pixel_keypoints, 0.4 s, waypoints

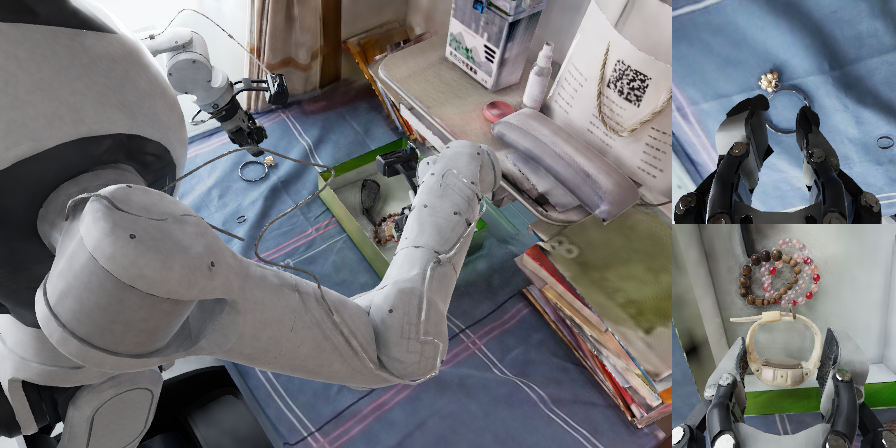R 140 10 1105, -17 31 93, 92 -30 26, 63. L -162 -158 1244, 40 51 76, 24 74 -62, 22. Camera 920, 1 -64 -77

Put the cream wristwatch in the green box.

R598482514567521517588510507 L384328510416395511414377508
